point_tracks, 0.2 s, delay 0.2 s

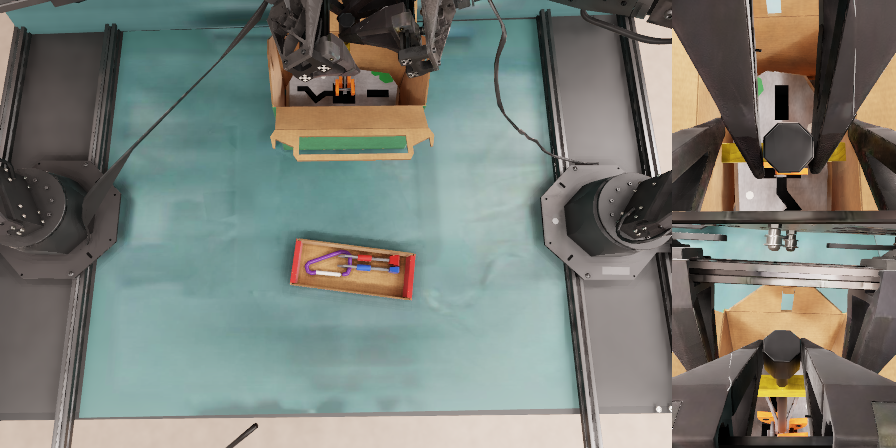R 18 -242 469, -91 9 41, -3 -99 14, 18. L 19 -236 502, 66 13 74, 1 98 -18, 68. Camera 681, 2 -19 -98
0: (453.7, -9.3, 0.420)
1: (351.7, 38.4, 0.467)
2: (350.6, 9.5, 0.472)
10: (279.1, -12.5, 0.413)
11: (351.4, 72.3, 0.494)
12: (350.3, 11.0, 0.510)

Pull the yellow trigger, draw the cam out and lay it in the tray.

0: (454.7, -12.4, 0.416)
1: (350.9, 27.6, 0.463)
2: (350.4, 12.3, 0.466)
10: (277.0, -6.7, 0.422)
11: (345.6, 77.8, 0.505)
12: (345.1, 16.6, 0.522)
